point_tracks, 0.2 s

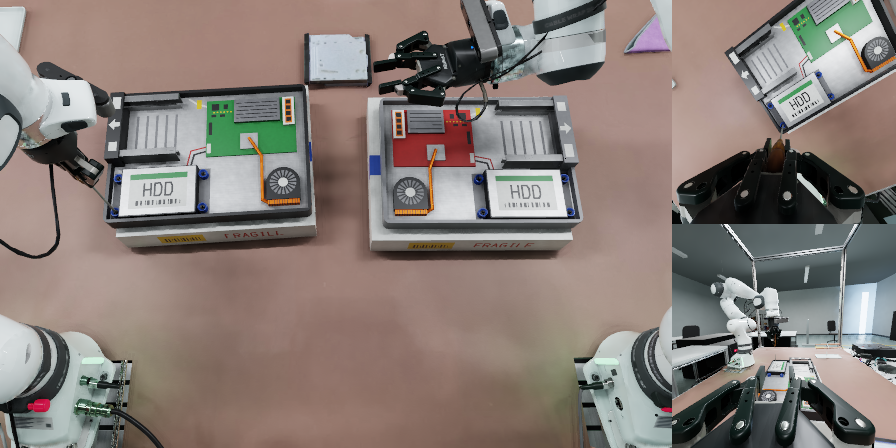R 78 -244 885, -98 18 -1, -17 -92 35, 39. L -420 -79 888, -3 35 93, 88 46 -14, 24. Camera 1042, 0 -35 -94
0: (453.2, 64.7, 0.886)
1: (386.2, 92.2, 0.874)
2: (379.0, 62.9, 0.895)
10: (50.8, 141.1, 0.775)
11: (95.1, 182.8, 0.885)
12: (73.9, 171.1, 0.891)

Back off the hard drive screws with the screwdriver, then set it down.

0: (453.2, 64.7, 0.886)
1: (386.2, 92.2, 0.874)
2: (379.0, 62.7, 0.895)
10: (57.8, 156.5, 0.797)
11: (96.2, 190.9, 0.909)
12: (84.3, 191.8, 0.908)
